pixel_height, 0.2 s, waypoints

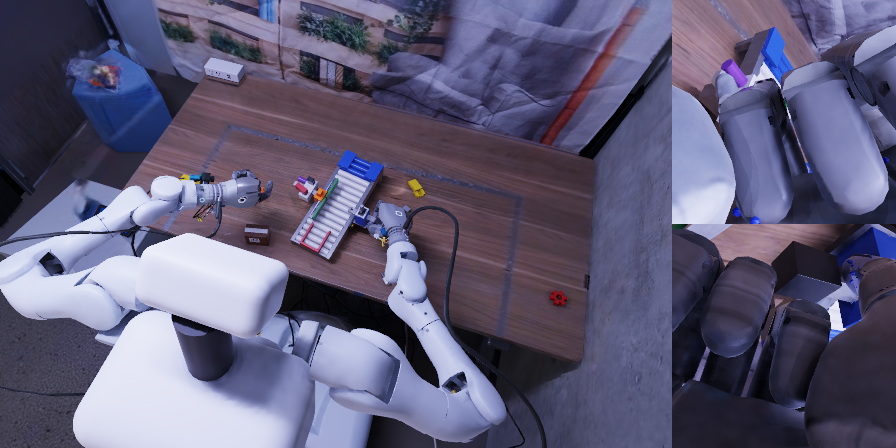R 102 1129 690, -32 89 34, -53 13 -84, 13, tips -45 -153 236, -44 -174 237, -19 -136 143, 4 -133 146, 21 -137 140. L -239 1063 788, 13 24 96, 99 -7 -12, 71, tips -91 124 217, -91 210 217, -35 142 113, -14 142 110, 7 145 107. Camera 1221, 0 86 51, 100 0 0

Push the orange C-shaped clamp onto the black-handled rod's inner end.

R372220092500500500487t500500500i500500500m500500500 L253185129501497502503t500501500i500500500m500500500
